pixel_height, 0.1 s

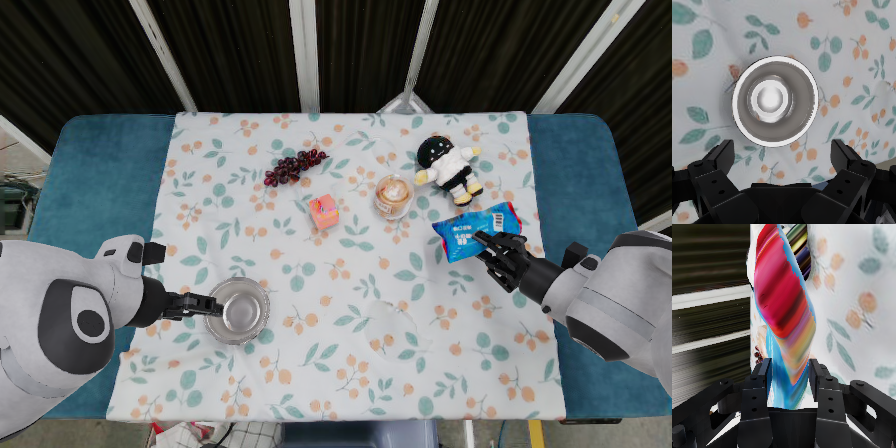R 290 753 242, -57 48 66, 17 86 -48, 33. L -238 713 105, 42 91 0, 91 -42 1, 85. Camera 865, 0 93 36, 100 0 0

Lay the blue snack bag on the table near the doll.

R478249087500500500468 L205308154500500490501
